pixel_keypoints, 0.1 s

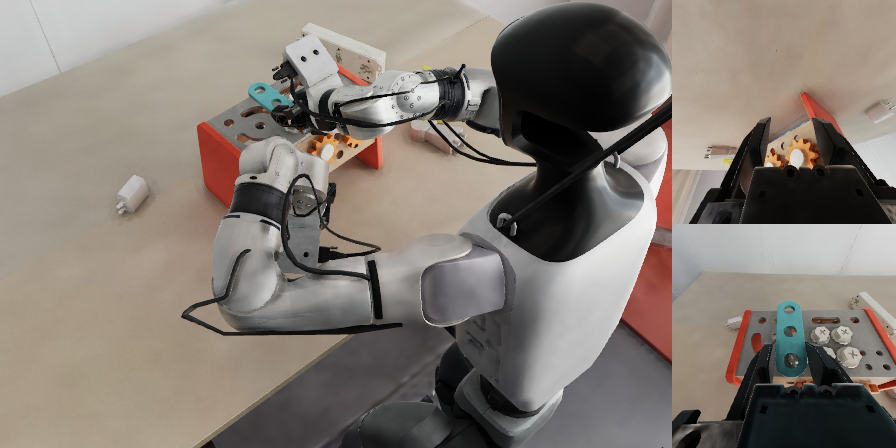R -68 -159 874, -60 -13 79, 71 -53 45, 33. L -54 1 869, -11 31 95, -99 -11 -8, 47. Camera 780, 0 -62 -78

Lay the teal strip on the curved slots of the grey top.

R488323494428337501451316494 L466455500434497500487505500
